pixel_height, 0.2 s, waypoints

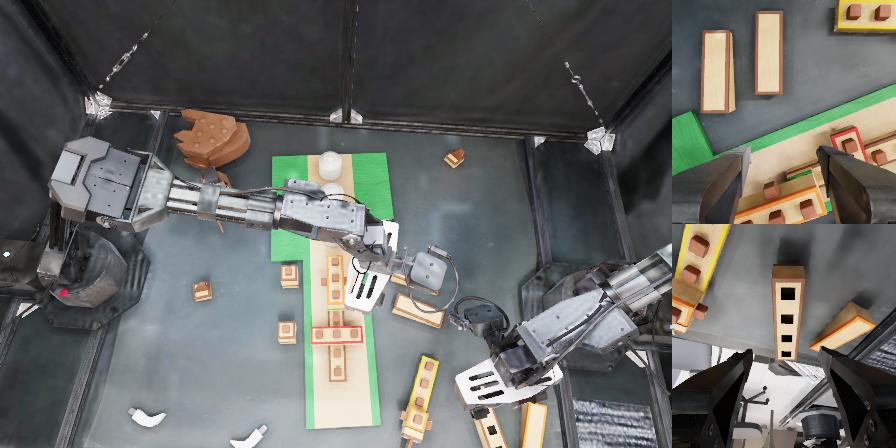R 262 770 52, 4 97 -26, 97 3 24, 58. L 82 748 243, 23 97 -8, -33 0 -94, 47. Camera 867, 1 90 44, 100 -1 0

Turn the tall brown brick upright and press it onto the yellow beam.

R493410080501500497501 L378287122500500499500
